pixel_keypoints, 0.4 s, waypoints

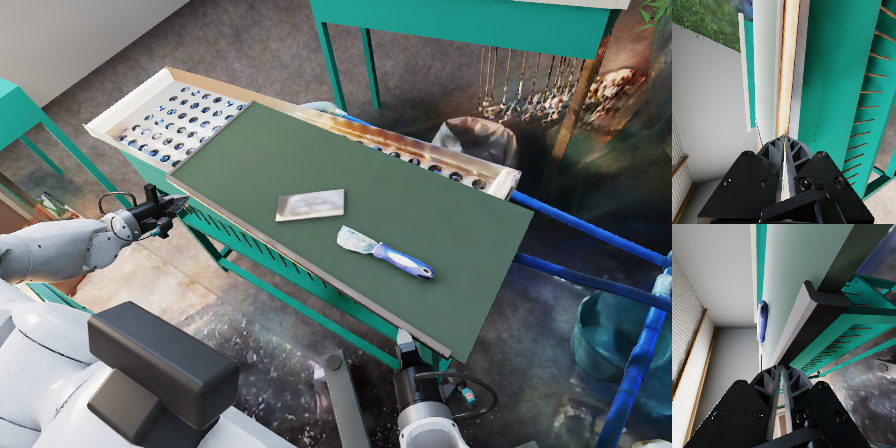R 114 188 709, -8 -56 83, 24 79 56, 0. L -381 -69 1033, 55 -46 69, 0 83 55, 0. Camera 744, -21 -59 -78

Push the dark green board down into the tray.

R597721523578629519579640519 L313484507355458506354448506
